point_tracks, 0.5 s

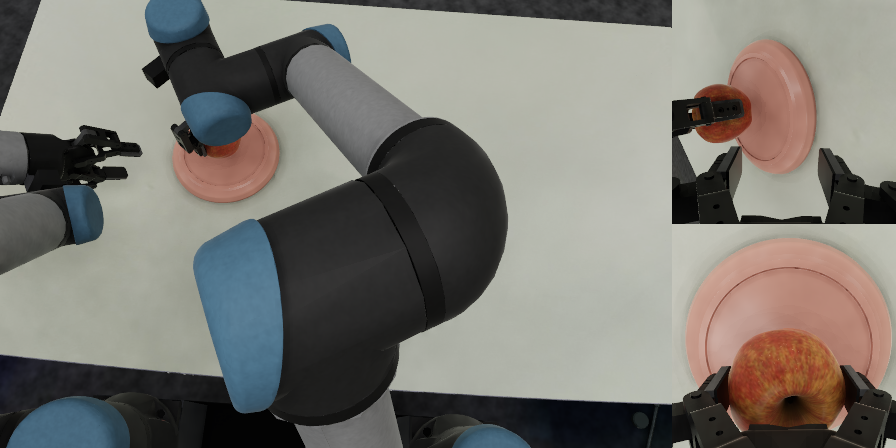R -206 -155 928, -2 36 93, 68 -68 28, 71. L -346 -102 865, 66 -6 75, -61 54 58, 52. Camera 890, 2 -36 -93
0: (204.2, 95.0, 0.816)
1: (199.1, 152.0, 0.915)
2: (237.7, 119.4, 0.941)
10: (45.8, 159.6, 0.775)
11: (116.1, 175.0, 0.886)
12: (132.8, 147.9, 0.845)

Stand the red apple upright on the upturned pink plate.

0: (206.1, 99.5, 0.829)
1: (209.4, 148.1, 0.934)
2: (230.9, 129.8, 0.948)
10: (45.8, 159.4, 0.775)
11: (116.0, 174.8, 0.886)
12: (132.8, 147.7, 0.844)
